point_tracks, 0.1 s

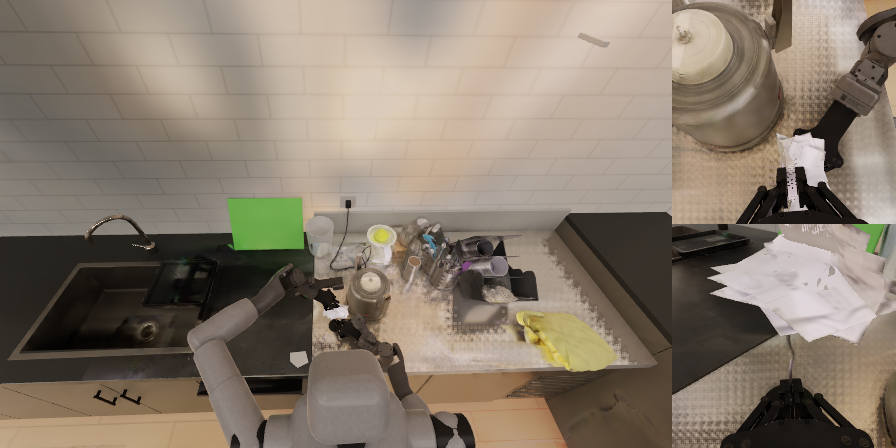R 1 438 1253, -77 -30 56, 62 -56 55, 3. L 5 333 1160, 66 50 56, 4 72 -69, 9. Camera 1247, 2 -69 -72
0: (358.1, 336.0, 1.186)
1: (334.6, 323.9, 1.247)
2: (337.7, 320.1, 1.259)
10: (317.0, 293.8, 1.093)
11: (337.3, 307.6, 1.150)
12: (337.0, 301.2, 1.170)

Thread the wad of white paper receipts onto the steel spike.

0: (358.0, 336.0, 1.186)
1: (334.7, 323.7, 1.248)
2: (337.5, 320.3, 1.259)
10: (317.1, 293.0, 1.080)
11: (337.5, 306.1, 1.141)
12: (337.3, 301.6, 1.154)
